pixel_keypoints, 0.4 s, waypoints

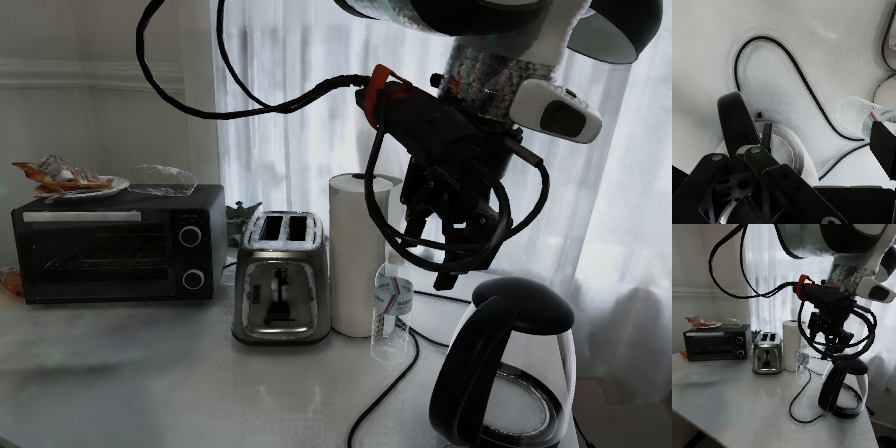R 98 42 435, -19 84 50, -32 -54 78, 70. Camera 440, 4 -94 -33

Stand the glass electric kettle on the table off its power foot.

R684387488706588433624538446
